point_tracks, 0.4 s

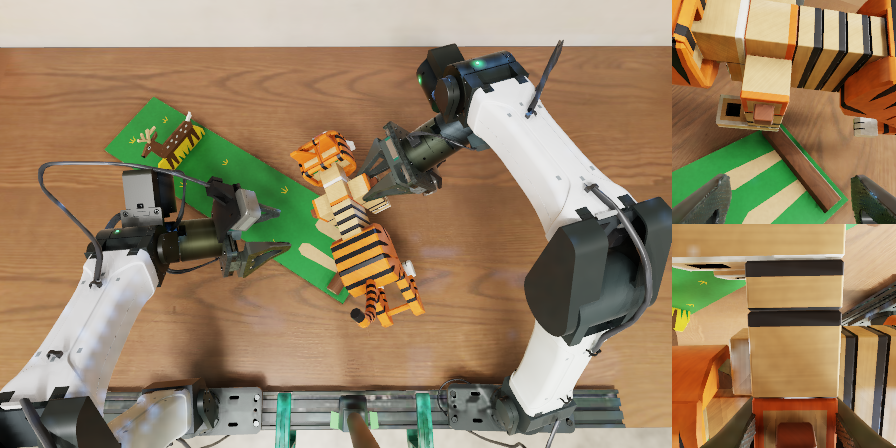R 45 -56 636, -73 46 50, 31 88 -36, 31. L -89 10 636, 90 -10 42, 32 82 -48, 59. Camera 784, 0 -33 -95
0: (432.6, 142.9, 0.576)
1: (360.2, 172.9, 0.645)
2: (371.4, 201.3, 0.627)
10: (195.3, 240.0, 0.585)
11: (284.3, 252.7, 0.617)
12: (271.2, 209.8, 0.654)

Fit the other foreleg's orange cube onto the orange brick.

0: (431.4, 140.2, 0.494)
1: (381.7, 179.0, 0.600)
2: (389.9, 190.2, 0.597)
10: (170.8, 285.9, 0.538)
11: (264.7, 299.2, 0.590)
12: (257.6, 243.4, 0.592)
